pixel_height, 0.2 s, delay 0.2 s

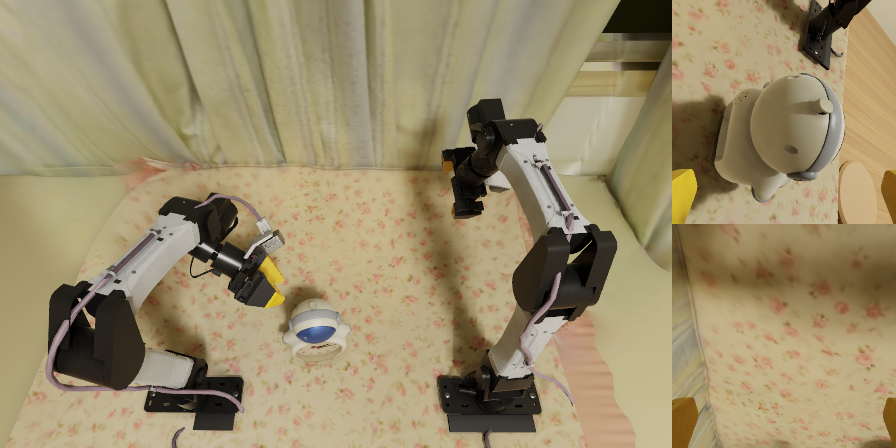R 255 674 561, -16 94 31, 10 32 -94, 93. L -123 695 333, 80 53 -28, 16 -64 -75, 93. Camera 877, -1 82 57, 100 1 0

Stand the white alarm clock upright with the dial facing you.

R452190203500500500501 L272285181505494499501
